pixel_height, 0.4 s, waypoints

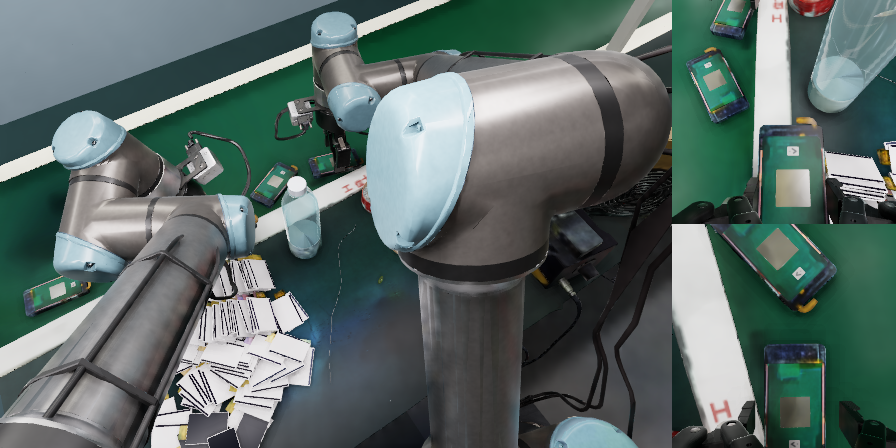R -8 736 620, 0 100 1, -28 -1 96, 71. L -211 670 399, 28 94 17, 50 0 -86, 56. Camera 768, -1 86 52, 100 1 0

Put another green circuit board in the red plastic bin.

R335161016499500500502 L222227098500500500460
